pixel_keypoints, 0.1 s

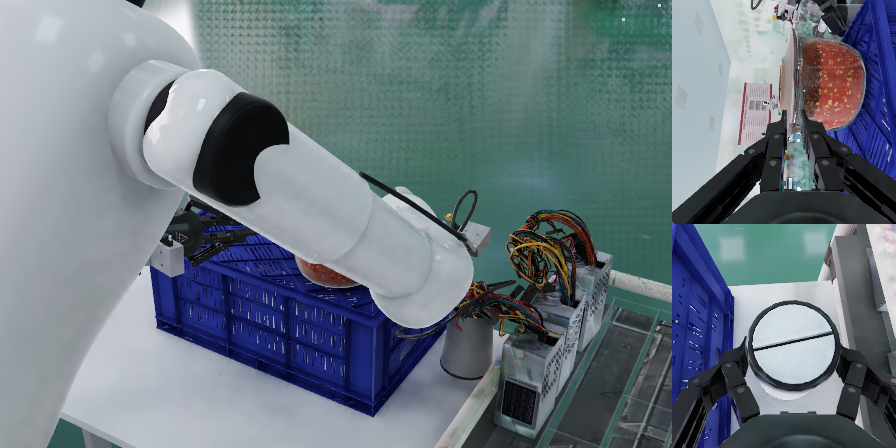R 238 153 1436, 38 37 84, 82 28 -50, 75. L -133 3 1358, 96 -8 28, -4 92 39, 12. Camera 978, 0 -87 -49

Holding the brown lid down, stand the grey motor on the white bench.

R618612511615630508656652514 L348521500421514501420493501
